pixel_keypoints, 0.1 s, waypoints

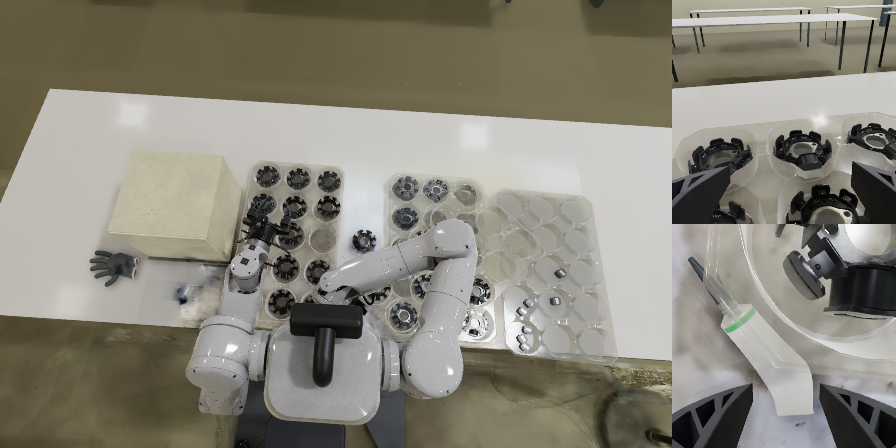R 46 255 1148, 23 35 91, 75 53 -39, 40. L -196 -61 1168, 22 -77 60, 97 23 -6, 80. Camera 1201, 2 -35 -94

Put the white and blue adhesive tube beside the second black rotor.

R506610506509612504521626506 L428515500455477500426467500
